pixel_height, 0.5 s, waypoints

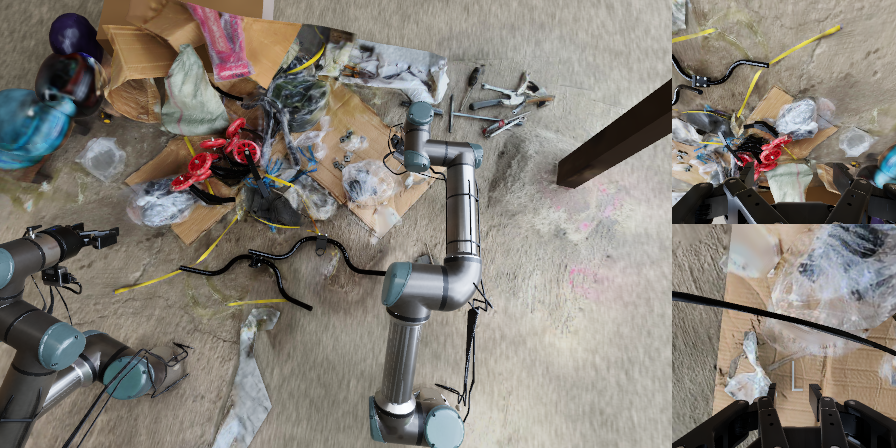R 252 1246 598, 4 100 4, -81 1 58, 41. L -605 914 240, 6 87 49, -99 0 13, 88. Camera 1344, 0 96 27, 100 0 0

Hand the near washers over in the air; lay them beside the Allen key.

R405157099500500500501 L152170460491484494500
